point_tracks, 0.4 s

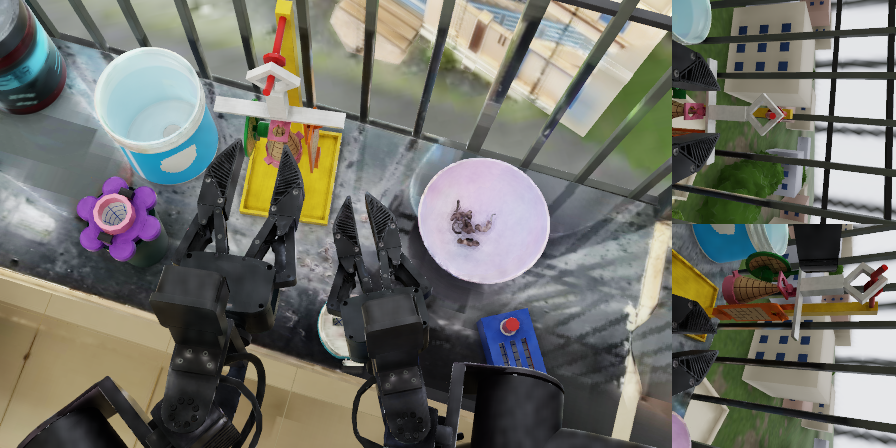R 26 -14 793, -16 -83 54, 98 -18 1, 15. L -69 -61 699, 16 -88 44, 99 14 -8, 39. Camera 891, 0 -29 -96
0: (381.8, 311.4, 0.729)
1: (344.1, 213.5, 0.793)
2: (376.3, 207.6, 0.794)
10: (232.9, 276.2, 0.645)
11: (293.0, 163.1, 0.696)
12: (230.8, 154.6, 0.701)

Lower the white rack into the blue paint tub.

0: (382.0, 311.4, 0.729)
1: (344.1, 213.6, 0.793)
2: (376.3, 207.6, 0.794)
10: (234.8, 271.6, 0.643)
11: (295.7, 158.3, 0.694)
12: (232.5, 149.5, 0.699)
